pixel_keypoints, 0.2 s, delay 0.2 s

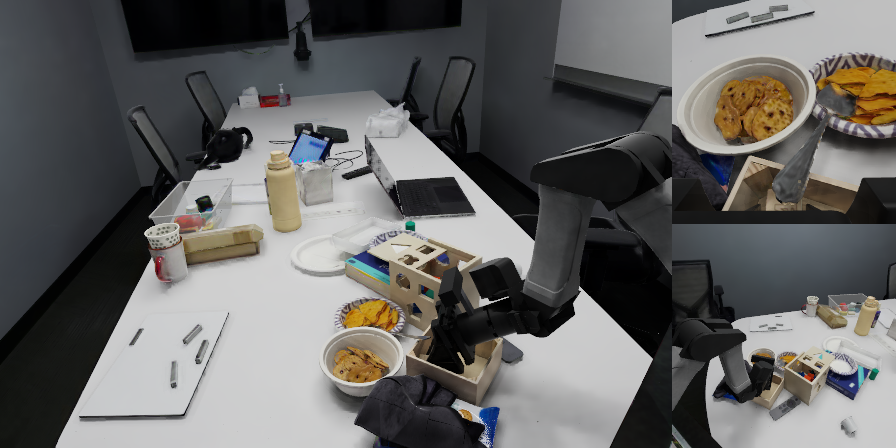R 174 259 813, -80 41 44, 32 -34 89, 38. Camera 618, -8 -90 -42

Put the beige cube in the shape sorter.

R655680501592718510594698491
